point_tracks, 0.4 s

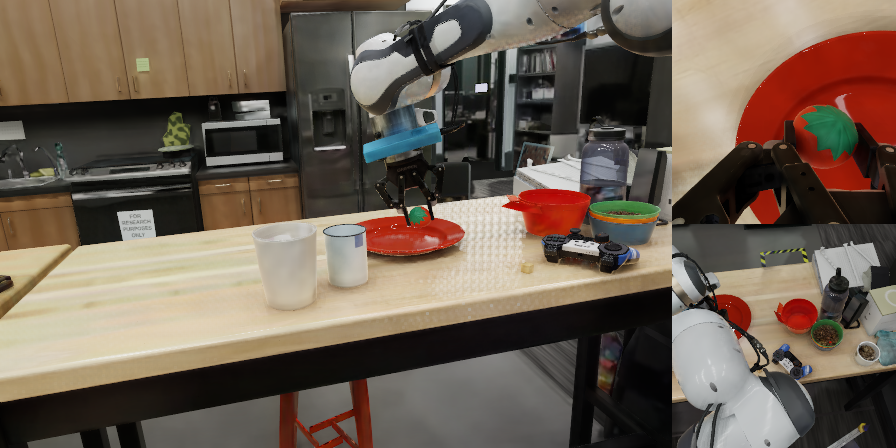R 166 -14 910, 29 93 21, -94 24 26, 43. Camera 314, -7 -96 -27
0: (404.0, 158.8, 0.885)
1: (435.7, 213.2, 0.901)
2: (404.2, 220.9, 0.918)

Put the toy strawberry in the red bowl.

0: (426.6, 147.8, 0.896)
1: (446.2, 204.5, 0.919)
2: (434.9, 207.5, 0.922)
